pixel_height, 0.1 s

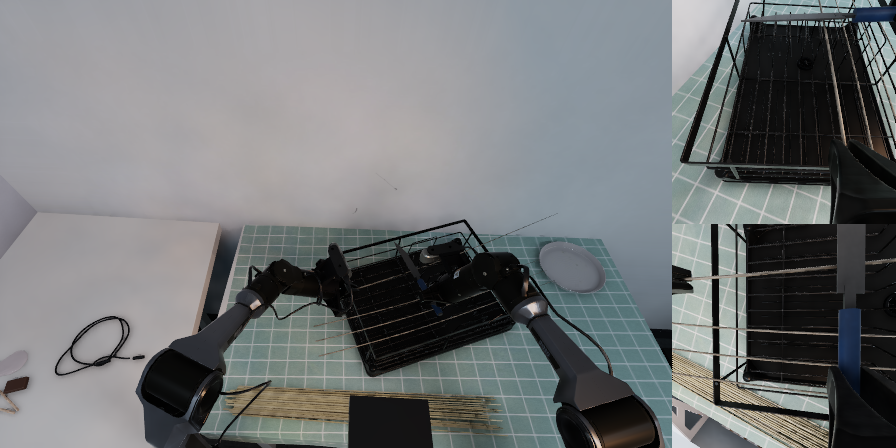R 220 723 375, -28 93 22, 93 21 31, 15. L 40 744 406, 73 64 24, 32 -2 -95, 3. Camera 925, 0 77 63, 100 0 0

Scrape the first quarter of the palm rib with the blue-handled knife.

R431301193495499500485 L352290181500500500497
